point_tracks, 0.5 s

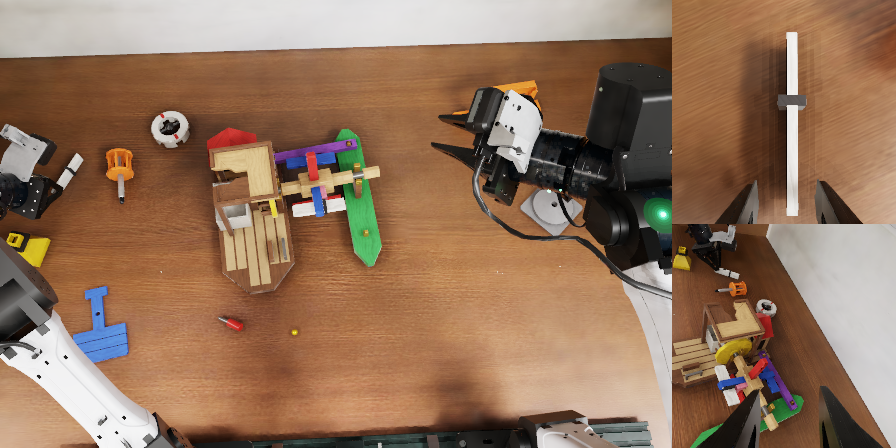R 121 -97 608, -79 -29 55, 34 -94 -1, 26. L -502 -62 979, 19 -10 98, 92 36 -14, 28. Camera 914, 0 -37 -93
0: (557.2, 159.8, 0.542)
1: (439.5, 155.0, 0.608)
2: (454.0, 114.8, 0.607)
10: (-3.4, 191.9, 0.861)
11: (61.8, 193.5, 0.975)
12: (38.3, 184.0, 0.982)

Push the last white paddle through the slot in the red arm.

0: (557.2, 159.8, 0.542)
1: (439.5, 155.2, 0.608)
2: (454.3, 114.4, 0.607)
10: (0.1, 192.5, 0.866)
11: (65.5, 195.0, 0.979)
12: (42.1, 185.2, 0.987)
